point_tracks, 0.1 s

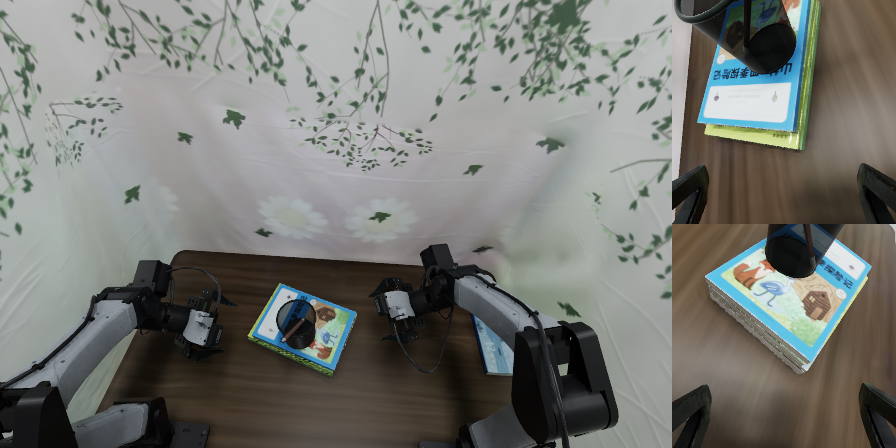R 104 217 773, -76 42 50, -25 -89 38, 97. L -252 232 746, 70 34 63, -21 94 -27, 97. Camera 826, 3 -68 -73
0: (425.8, 300.7, 0.713)
1: (387.8, 341.9, 0.751)
2: (373.0, 292.0, 0.795)
10: (171.2, 318.1, 0.670)
11: (217.0, 353.4, 0.730)
12: (232.6, 300.5, 0.761)

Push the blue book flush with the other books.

done
